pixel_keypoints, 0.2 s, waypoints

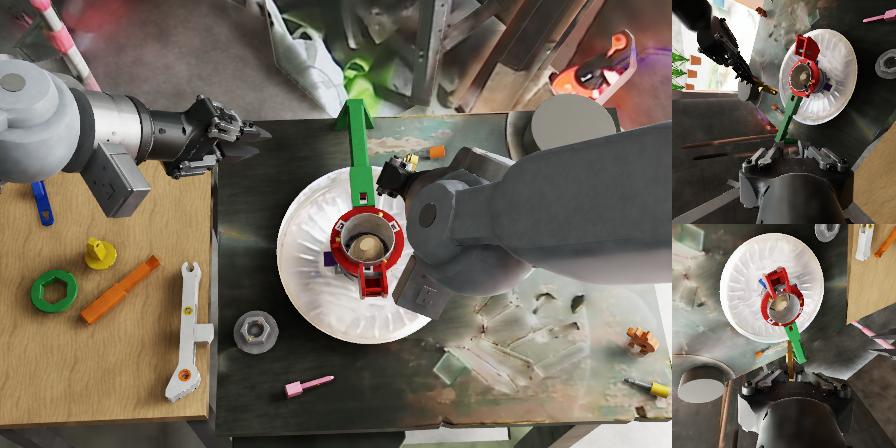R 72 -56 899, -13 -22 97, -91 -36 -21, 8. L -87 -90 909, 61 -2 79, -60 63 49, 24. Camera 959, 0 -44 -90

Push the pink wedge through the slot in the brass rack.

R572440501560420500543414504 L341371500413398499433362501
